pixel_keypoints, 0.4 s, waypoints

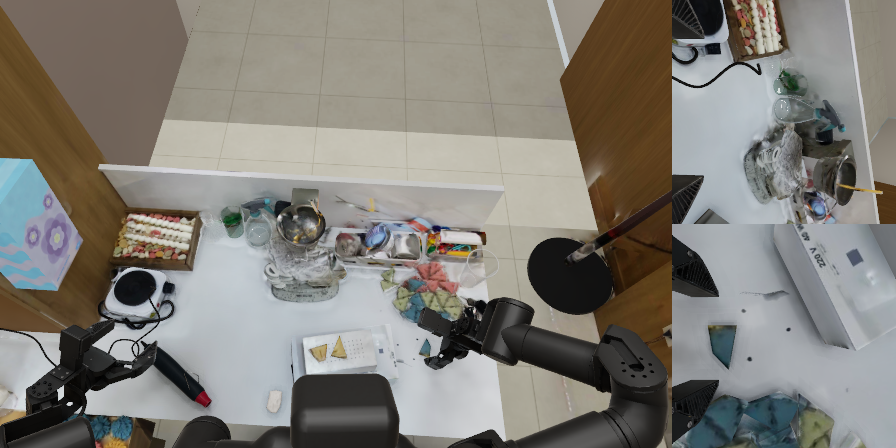R 265 334 1263, -28 38 88, 36 -81 46, 76. L -430 233 1012, 33 -36 87, 91 37 -19, 108. Camera 1316, 1 -49 -87

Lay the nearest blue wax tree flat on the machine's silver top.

R611672524586702525594662519
